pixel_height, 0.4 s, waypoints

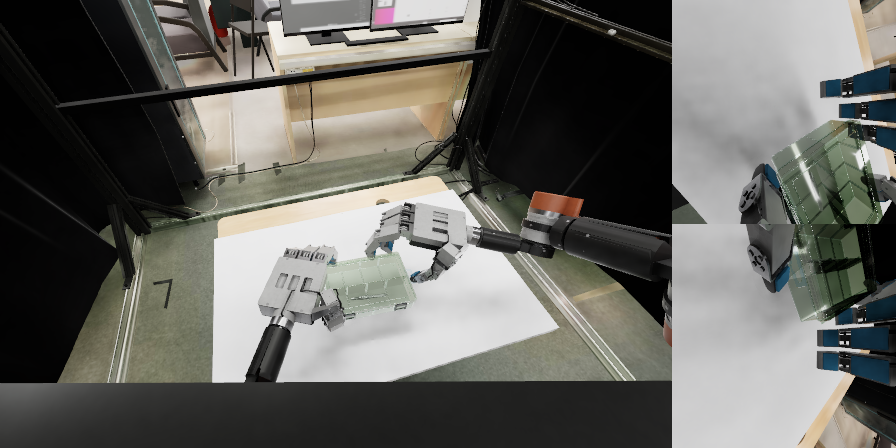R 159 622 384, -17 99 -3, 67 9 -73, 63, tips -99 -52 144, -131 -157 145, -79 -137 136, -52 -152 133. L -29 620 286, 6 100 -3, -32 5 95, 102, tips -102 37 147, -144 185 138, -105 186 141, -54 161 135. Base. Head 0 50. Camera 701, -1 77 64, 100 1 0

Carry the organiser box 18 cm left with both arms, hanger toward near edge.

R402265079500500500497t500501500i500500500m501501500r500501500 L326302081500500500493t500500500i500501500m500500500r500500500 B498520478
